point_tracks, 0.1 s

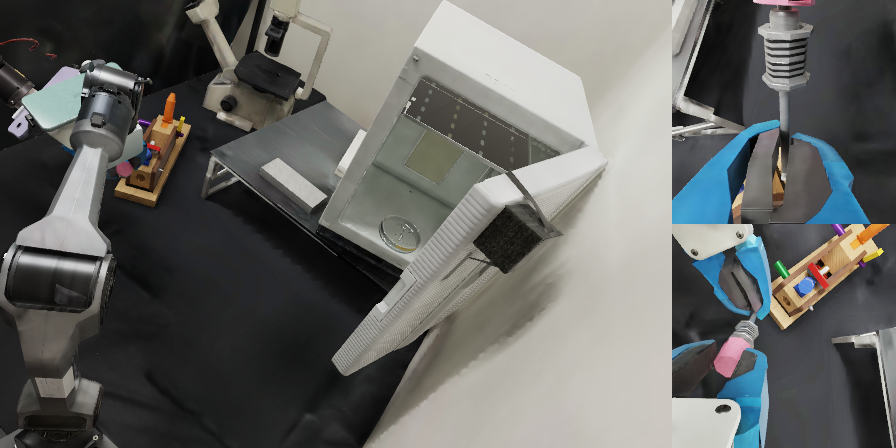R -399 -108 855, -38 13 92, 73 -56 39, 26. L -453 -112 957, 57 60 57, -57 78 -26, 5. Camera 867, 37 -66 -66
0: (119.5, 148.2, 0.745)
1: (111.6, 172.9, 0.846)
2: (134.0, 160.3, 0.864)
10: (68.7, 129.6, 0.889)
11: (116.0, 175.0, 0.954)
12: (124.3, 165.9, 0.960)

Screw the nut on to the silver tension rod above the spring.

0: (123.5, 148.4, 0.750)
1: (115.5, 168.7, 0.851)
2: (131.9, 163.6, 0.864)
10: (69.0, 130.2, 0.887)
11: (117.0, 175.0, 0.952)
12: (123.6, 167.9, 0.957)
